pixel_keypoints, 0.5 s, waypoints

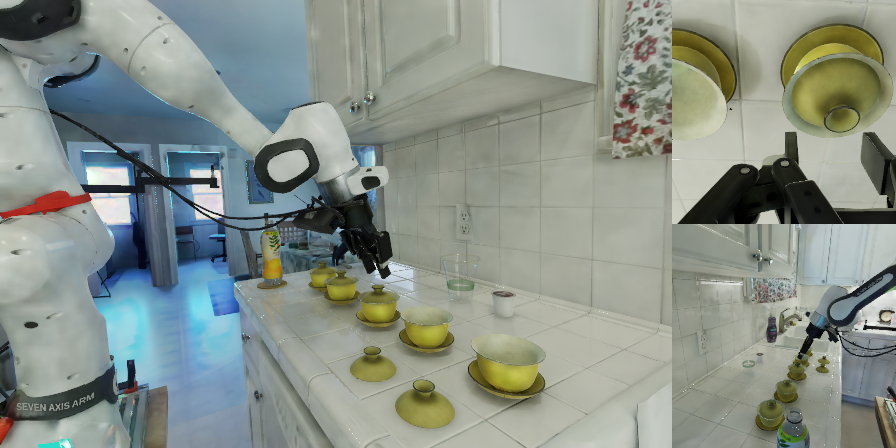R 85 95 668, 39 88 29, -50 -6 86, 46. Camera 280, -5 -99 -9

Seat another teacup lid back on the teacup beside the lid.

R513500299548605286523590314
